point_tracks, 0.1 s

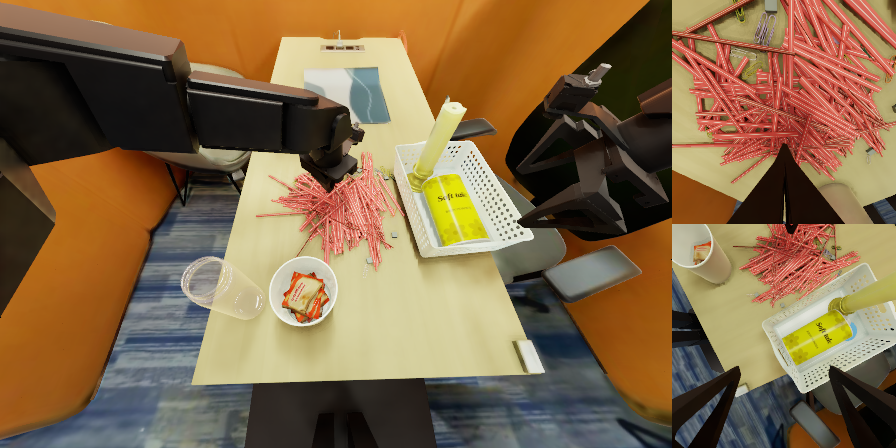R 262 -44 289, -36 35 87, 40 -78 48, 99. L -14 -83 492, 2 51 86, 76 54 -35, 0. Base. Camera 444, 1 -51 -86
0: (687.2, 126.1, 0.185)
1: (530.9, 226.6, 0.261)
2: (527.7, 163.4, 0.318)
10: (327.2, 144.7, 0.389)
11: (333.4, 190.2, 0.488)
12: (326.9, 186.0, 0.495)
base: (0.000, 0.000, 0.000)

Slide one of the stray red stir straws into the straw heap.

0: (686.7, 126.3, 0.186)
1: (530.8, 227.0, 0.261)
2: (527.6, 163.4, 0.318)
10: (313.1, 140.1, 0.394)
11: (321.9, 186.3, 0.493)
12: (316.1, 181.8, 0.501)
